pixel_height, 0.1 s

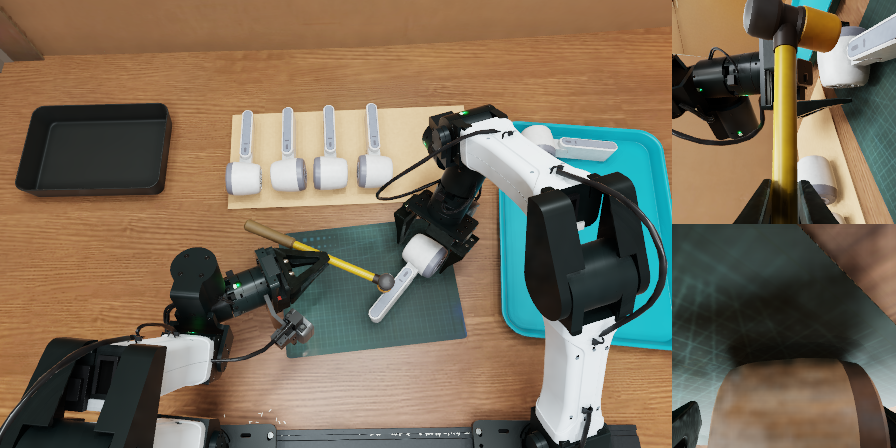R 130 765 238, -27 85 -45, 77 -9 -63, 81. L -39 678 195, 90 16 41, -9 98 -18, 13. Camera 801, -2 94 35, 100 2 0

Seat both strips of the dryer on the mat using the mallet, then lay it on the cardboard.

R423251036500500500501 L321266120499501500487
